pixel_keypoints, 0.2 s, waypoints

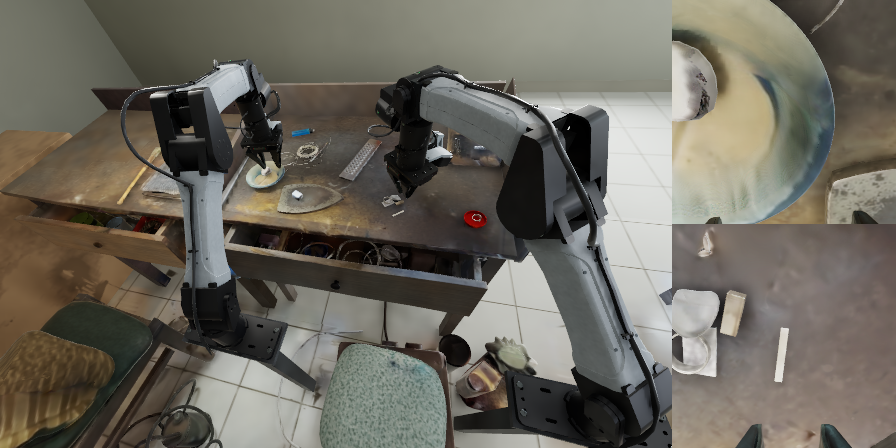R 165 -80 638, 9 58 81, 53 66 -53, 19. L -189 -175 782, 12 65 76, 99 -1 -14, 43. Camera 559, -12 -61 -79

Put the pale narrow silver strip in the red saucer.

R569406549562458535568469539 L437357434462415443436417444
